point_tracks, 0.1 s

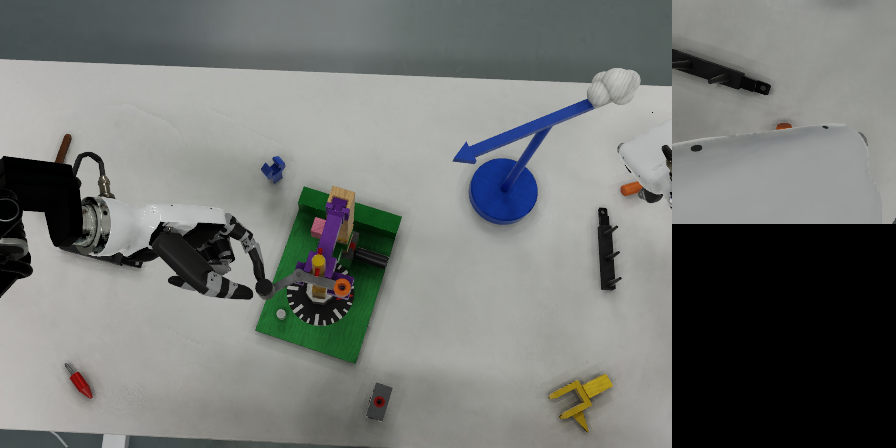R 421 -59 974, -3 31 95, -27 -92 29, 29, tips -42 129 184, -42 177 195, -48 131 147, -67 136 137, -87 143 129. L -83 62 710, 83 56 2, 30 -47 83, 23, tips 18 112 196, 17 170 199, 28 130 154, 49 134 148, 71 139 144. Camera 956, 0 -30 -96
0: (679.2, 145.6, 0.860)
1: (643.1, 197.5, 0.967)
2: (629.3, 165.9, 0.981)
3: (-0.042, 0.129, 0.184)
4: (-0.042, 0.177, 0.195)
5: (-0.048, 0.131, 0.147)
6: (-0.067, 0.136, 0.137)
7: (-0.087, 0.143, 0.129)
10: (157.4, 218.6, 0.708)
11: (263.2, 273.6, 0.727)
12: (246.4, 296.4, 0.692)
13: (0.018, 0.112, 0.196)
14: (0.017, 0.170, 0.199)
15: (0.028, 0.130, 0.154)
16: (0.049, 0.134, 0.148)
17: (0.071, 0.139, 0.144)

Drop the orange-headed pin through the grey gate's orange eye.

0: (677.4, 144.6, 0.861)
1: (642.7, 199.1, 0.966)
2: (626.6, 163.0, 0.983)
10: (157.4, 218.6, 0.707)
11: (262.8, 274.1, 0.726)
12: (246.9, 295.7, 0.693)
13: (0.018, 0.113, 0.196)
14: (0.017, 0.171, 0.199)
